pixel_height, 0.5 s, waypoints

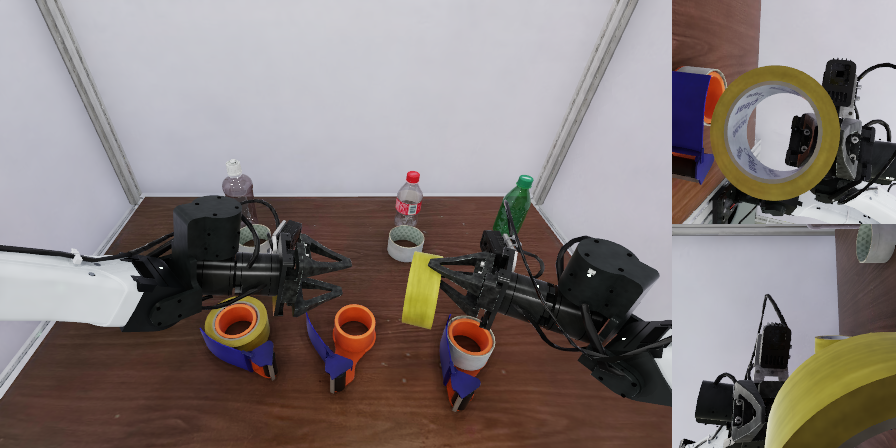R 143 363 339, -89 3 46, 4 100 0, 19. L 4 373 335, 96 23 16, 22 -97 7, 54. Camera 575, 0 63 77, 100 0 0

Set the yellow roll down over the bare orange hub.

R437246268513492522484 L338277201500500500499
